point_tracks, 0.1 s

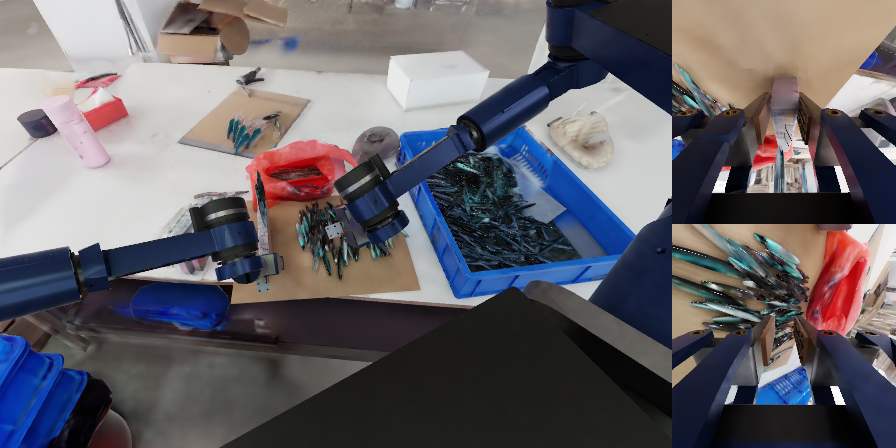R 12 -3 769, -18 -2 98, -37 -93 -9, 20. L -166 99 758, -11 12 99, -98 14 -12, 24. Base. Head -27 48. Camera 683, 0 -67 -74
0: (352.7, 223.7, 0.651)
1: (344.2, 230.4, 0.771)
2: (338.1, 215.0, 0.767)
10: (259.5, 266.4, 0.639)
11: (256.6, 267.1, 0.755)
12: (275.5, 264.2, 0.761)
base: (0.000, 0.000, 0.000)
head: (-0.472, 0.837)

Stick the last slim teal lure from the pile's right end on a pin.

0: (359.8, 216.5, 0.651)
1: (351.9, 231.1, 0.768)
2: (350.9, 214.8, 0.772)
10: (259.5, 266.4, 0.639)
11: (257.7, 267.0, 0.756)
12: (274.4, 264.4, 0.760)
head: (-0.470, 0.836)
